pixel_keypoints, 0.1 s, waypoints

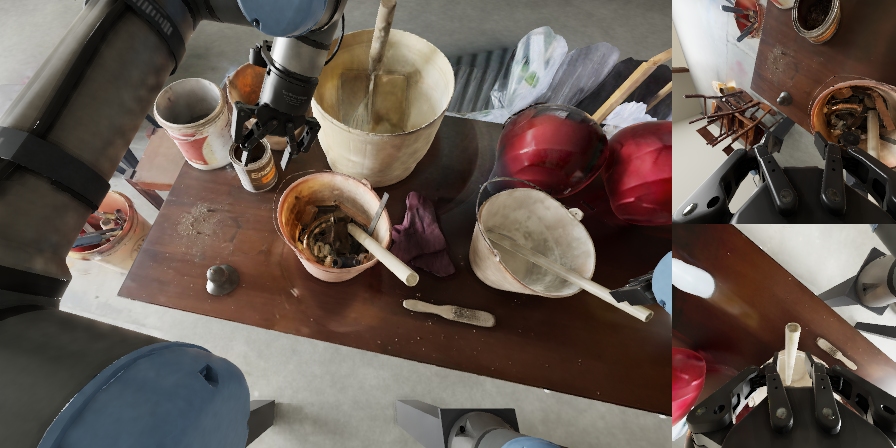R 513 115 545, 0 43 90, -90 39 -19, 42. L -125 -108 552, -39 69 61, 84 0 54, 67. Camera 790, 0 -43 -90

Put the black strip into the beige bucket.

R859568500804586501777611499 L545344594526420590495417595
